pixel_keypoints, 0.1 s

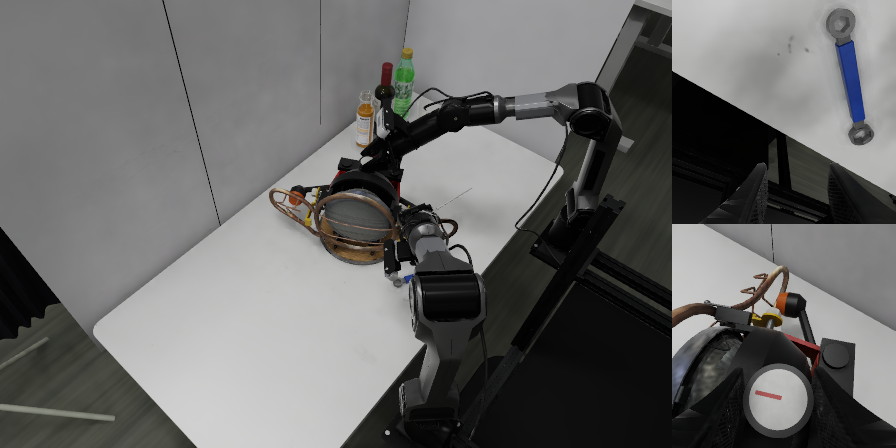R 70 -146 1163, -79 38 48, 3 -76 65, 42. L 213 111 1094, 31 52 80, 2 -84 55, 37. Camera 1054, 0 -62 -79

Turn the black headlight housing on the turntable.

R578377490532416504534396494 L589540467595562473594603470
